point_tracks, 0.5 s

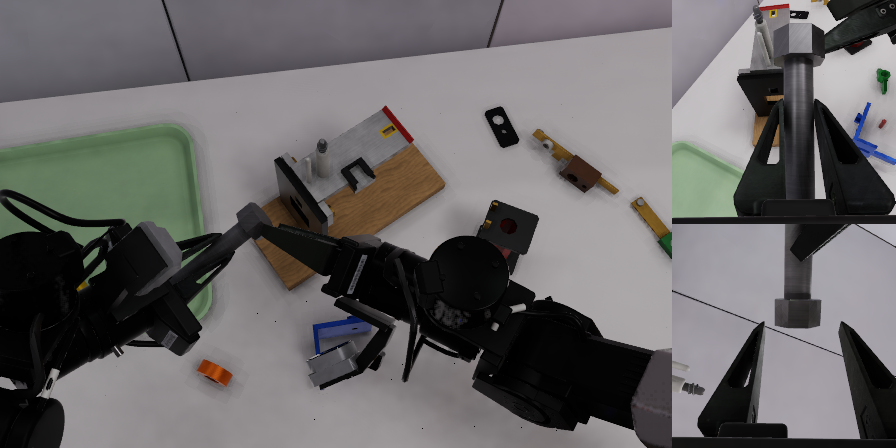R -44 3 700, -90 -38 20, -22 1 -97, 45. L -110 27 715, 70 -44 56, 60 79 -13, 18. Camera 912, 0 -36 -93
0: (410.8, 281.5, 0.676)
1: (295.7, 227.2, 0.732)
2: (274.7, 228.2, 0.669)
10: (98.1, 321.9, 0.648)
11: (226.1, 270.7, 0.713)
12: (201.8, 237.3, 0.718)

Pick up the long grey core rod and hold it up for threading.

0: (391.9, 274.5, 0.682)
1: (279.3, 220.8, 0.737)
2: (257.4, 220.2, 0.675)
10: (98.0, 322.2, 0.648)
11: (220.2, 263.0, 0.714)
12: (207.4, 245.4, 0.716)
